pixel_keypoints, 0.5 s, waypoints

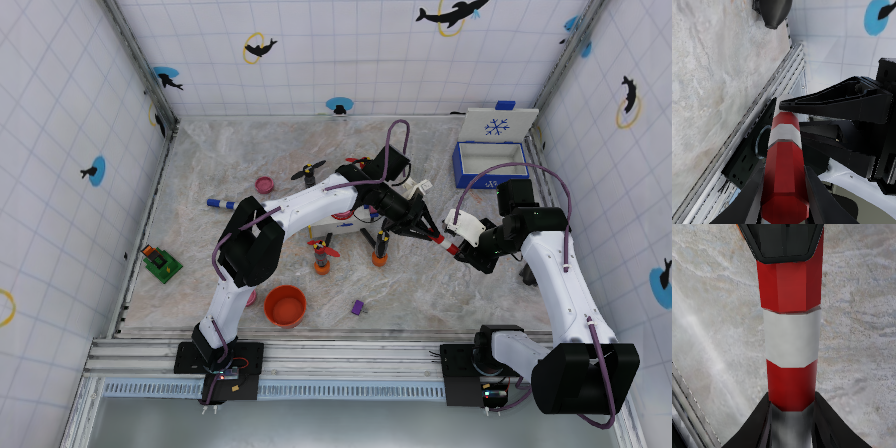R 277 66 871, -34 27 90, 51 -75 41, 20. L 211 23 864, 81 57 17, 39 -29 -87, 19. Camera 950, -2 -49 -87

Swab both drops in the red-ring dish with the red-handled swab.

R662526500622550505625539495 L554471503604512491588523514
